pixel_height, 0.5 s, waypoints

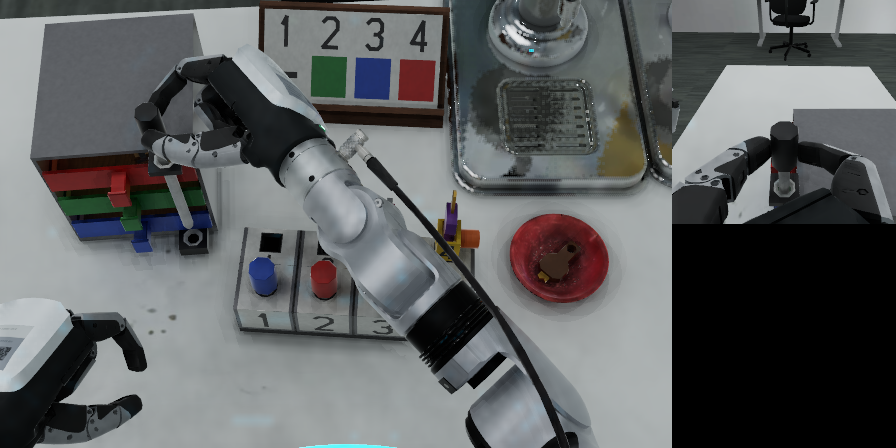R -174 619 440, -96 27 -7, -7 0 100, 19, tips 11 115 167, 7 155 175, -1 112 105, -22 117 102, -41 128 102. L -188 709 238, 70 72 1, 7 -9 99, 21, tips 13 115 161, 20 158 175, 17 111 102, 38 117 97, 57 126 94. Camera 843, -2 88 48, 100 3 0

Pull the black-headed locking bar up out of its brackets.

R117000381501498497481r500500500 L134384134500500500505t500501500i500500500l500500500
